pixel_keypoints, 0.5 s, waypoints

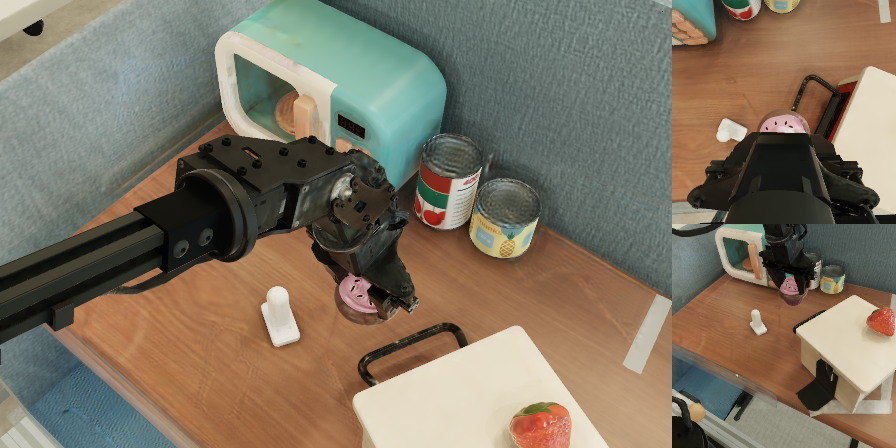R 23 45 546, 19 45 87, 73 54 -43, 36. Camera 600, 0 -62 -78

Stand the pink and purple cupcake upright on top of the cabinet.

R583637365597719375617751398
